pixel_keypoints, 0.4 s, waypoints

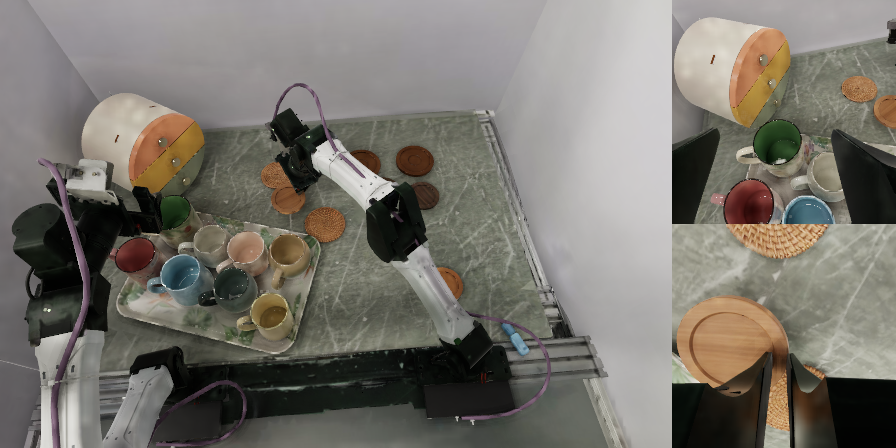R -95 -98 1025, -27 14 95, 82 -48 30, 11. L -371 -56 697, 2 -79 61, 99 9 9, 92. Camera 909, -2 -50 -87

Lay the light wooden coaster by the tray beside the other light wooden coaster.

R474424496461445498467439494 L269536500327458500262449500
